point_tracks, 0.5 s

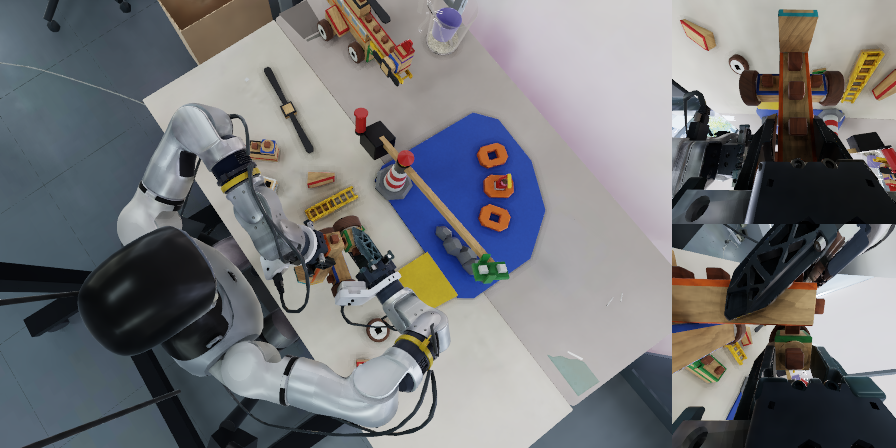R 31 25 701, -55 -79 29, 23 -48 -85, 31. L -18 57 721, 44 23 87, -33 -86 40, 31. Camera 900, 0 -19 -98
0: (392.0, 293.0, 0.665)
1: (349.5, 243.9, 0.722)
2: (357.1, 231.3, 0.679)
10: (291.5, 242.5, 0.617)
11: (322.1, 242.6, 0.731)
12: (330.8, 267.1, 0.710)

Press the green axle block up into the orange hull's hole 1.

0: (389.3, 291.3, 0.672)
1: (349.6, 238.8, 0.715)
2: (352.6, 234.0, 0.698)
10: (292.2, 242.4, 0.617)
11: (324.7, 249.1, 0.726)
12: (328.1, 258.6, 0.718)
